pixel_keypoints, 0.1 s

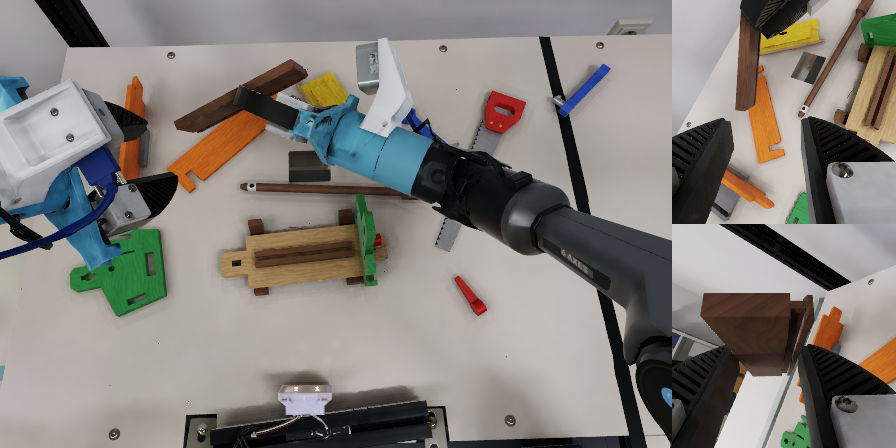R -85 -130 505, -88 -41 26, 31 -8 95, 42. L -183 -65 457, 45 -27 85, 49 87 2, 46. Camera 619, 0 -34 -94

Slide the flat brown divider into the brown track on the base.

R514391481400332487419337457 L189435500331447500296352500
